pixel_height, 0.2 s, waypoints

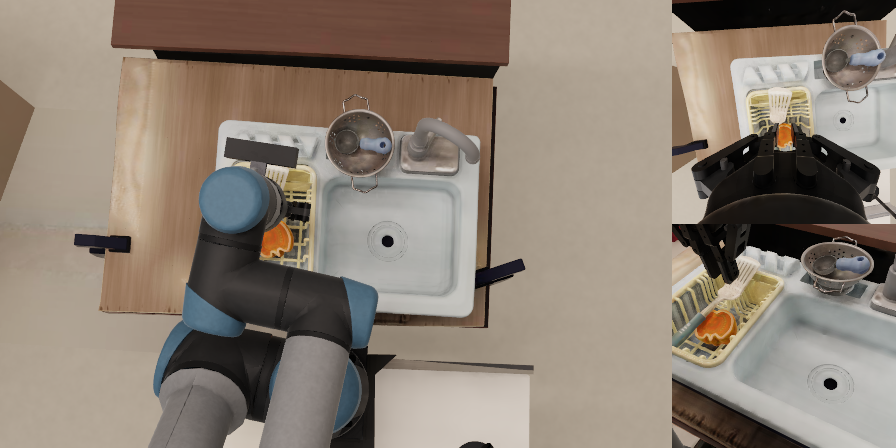R -84 1402 237, 9 99 13, 98 -7 -17, 21. Camera 1539, 1 99 15, 100 -1 0

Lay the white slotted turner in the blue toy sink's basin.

R258219129501511508501
